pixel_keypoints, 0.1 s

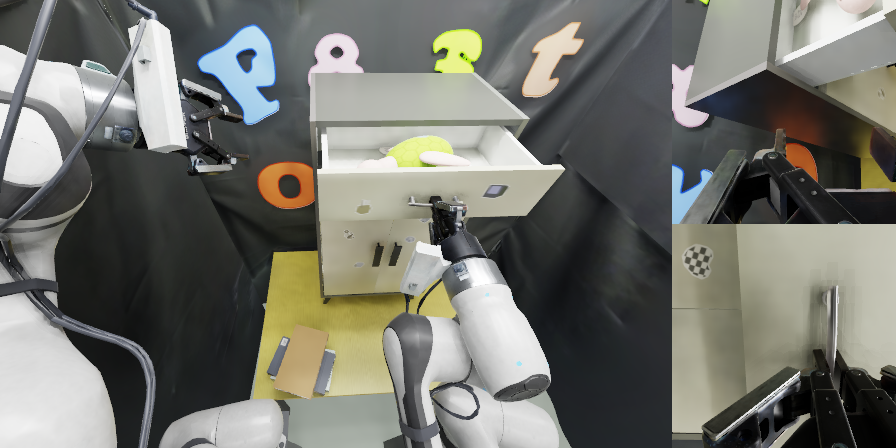R 215 -45 546, -5 -74 67, -1 -67 -74, 9. L -176 -157 466, 56 -12 82, 13 99 6, 66. Camera 1309, 1 -68 -73

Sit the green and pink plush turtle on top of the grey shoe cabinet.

R625549468602483466605472476 L334353500409406499401339500
